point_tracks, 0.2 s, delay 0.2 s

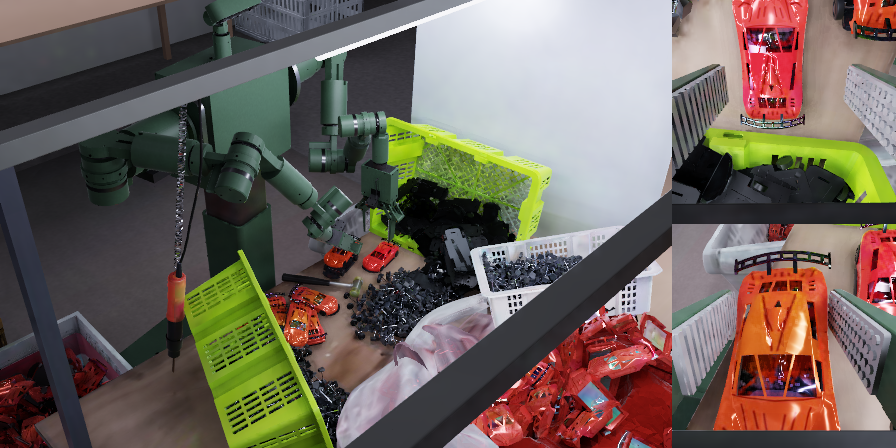R 25 57 2096, 24 15 96, 91 32 -27, 57. L 120 24 2095, 2 82 57, -83 -31 47, 70. Camera 1292, 0 -83 -56
0: (334.9, 238.9, 1.981)
1: (332.7, 240.0, 2.106)
2: (357.6, 249.0, 2.086)
10: (379.5, 196.4, 2.027)
11: (365.2, 227.5, 2.116)
12: (392.7, 237.7, 2.074)

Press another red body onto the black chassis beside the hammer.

0: (334.2, 240.9, 1.985)
1: (334.4, 242.6, 2.110)
2: (355.8, 250.5, 2.090)
10: (379.4, 196.4, 2.027)
11: (364.9, 227.4, 2.117)
12: (393.0, 237.8, 2.074)
